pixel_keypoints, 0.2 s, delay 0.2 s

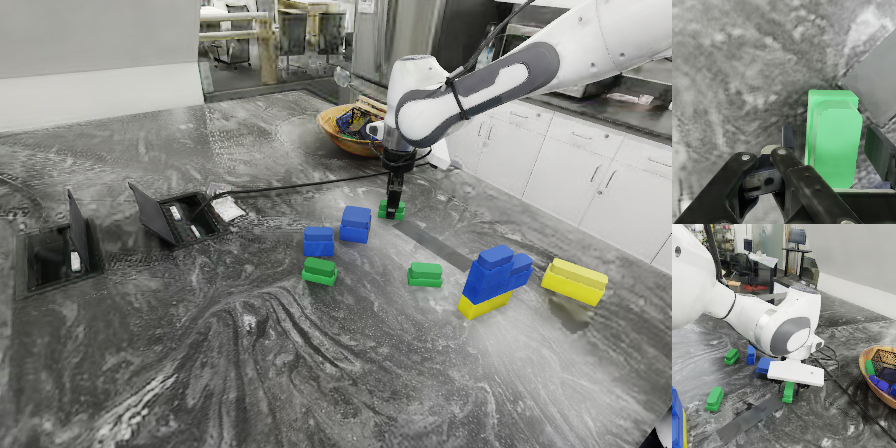R 135 -37 895, -4 82 57, -16 56 -81, 56. Camera 499, 4 -82 -57

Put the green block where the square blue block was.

R561411501555472484554484520
